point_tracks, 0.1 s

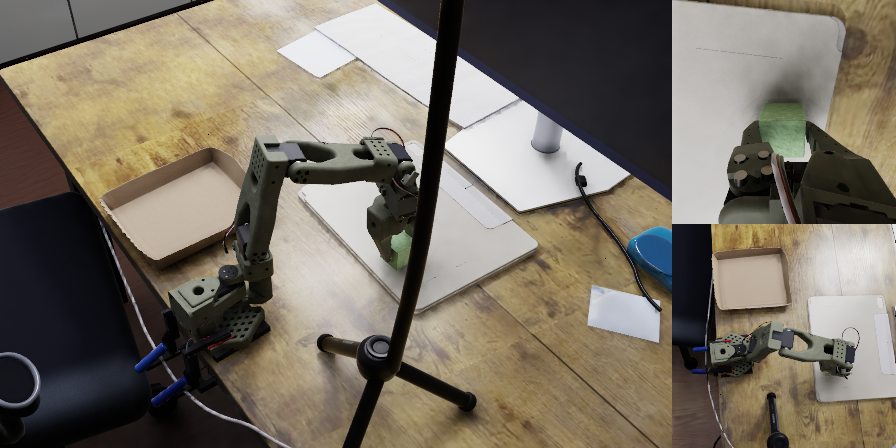R 81 33 1075, 1 72 69, -78 44 -44, 33. Camera 797, 0 -72 -69
0: (401.9, 179.3, 0.992)
1: (413.0, 239.9, 1.086)
2: (382.8, 258.3, 1.063)

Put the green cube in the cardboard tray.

0: (403.1, 173.2, 0.987)
1: (404.3, 240.5, 1.074)
2: (392.8, 247.4, 1.065)
